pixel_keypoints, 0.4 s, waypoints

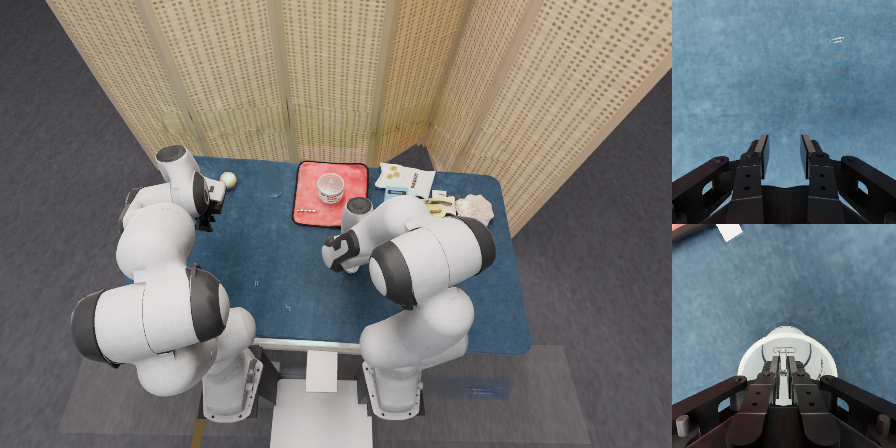R 54 116 1275, -3 51 86, 89 40 -21, 7. L -398 -3 1150, -2 51 86, -5 86 -51, 28. Camera 1231, 2 -51 -86

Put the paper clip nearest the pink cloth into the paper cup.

R518526500513549499518552501 L363467500373507502376491498
